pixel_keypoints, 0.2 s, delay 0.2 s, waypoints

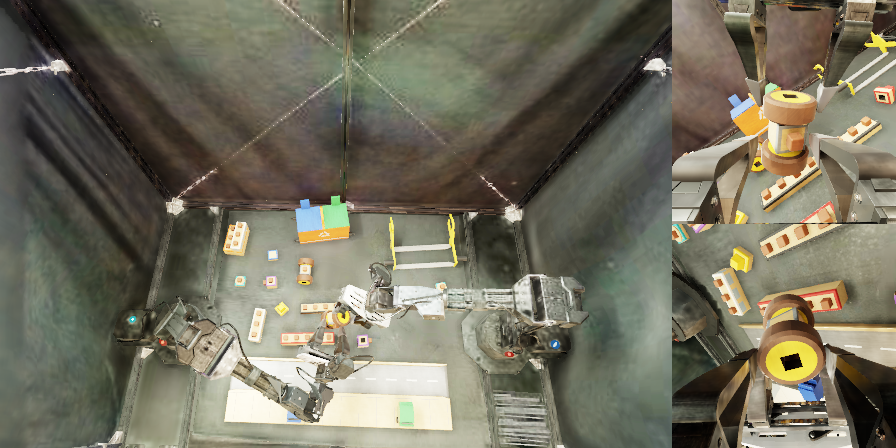R 20 246 1063, -58 35 74, 76 56 33, 51. L -9 278 1073, 23 -81 53, 83 45 32, 47. Camera 1240, 0 -44 -90

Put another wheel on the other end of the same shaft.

R539620499504632497512636491 L476736470504680472481661477
